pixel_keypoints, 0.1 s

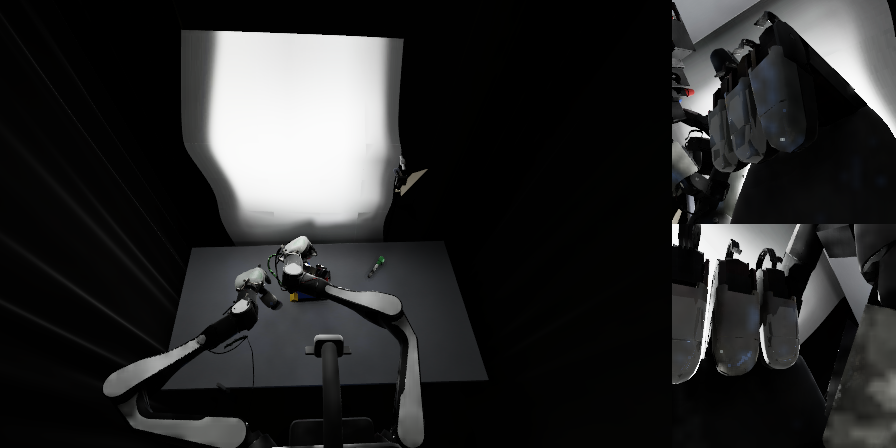R -112 160 1122, -3 61 79, 9 79 -60, 20, tips 31 97 74, 33 51 79, 25 75 10, 40 75 -2, 55 74 -17. L -226 245 1059, 74 15 66, -45 -62 64, 90, tips 27 -134 72, 31 -16 78, 16 -73 11, 30 -72 -4, 44 -72 -18. Camera 1192, 3 -62 -79

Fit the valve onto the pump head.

R469540505471562500470569510t500500500i500500500m500500500 L404604500430585503441625497t500501500i500499500r500500500
